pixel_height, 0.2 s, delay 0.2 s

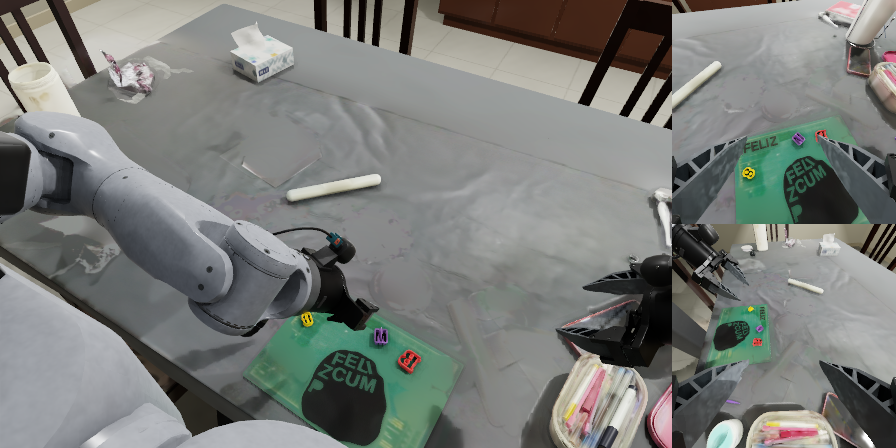R 307 486 279, -52 71 48, 68 0 73, 82. L 23 565 351, 47 77 43, 68 0 -74, 82. Camera 714, 0 76 65, 100 0 0

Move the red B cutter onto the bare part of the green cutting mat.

done
